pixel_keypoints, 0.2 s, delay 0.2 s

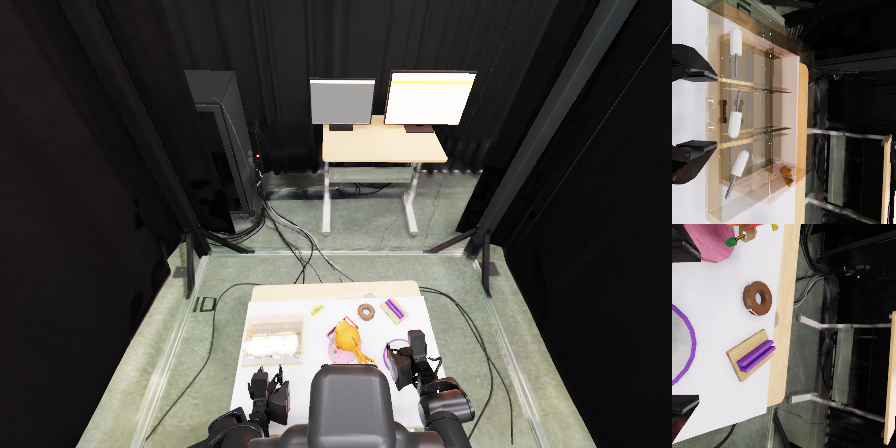R 239 427 1060, -12 -21 97, 99 -11 10, 105. L -236 528 1047, -6 -32 95, 100 -2 5, 56. Camera 1211, 2 -68 -73

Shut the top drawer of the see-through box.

L431746520445703517427705518
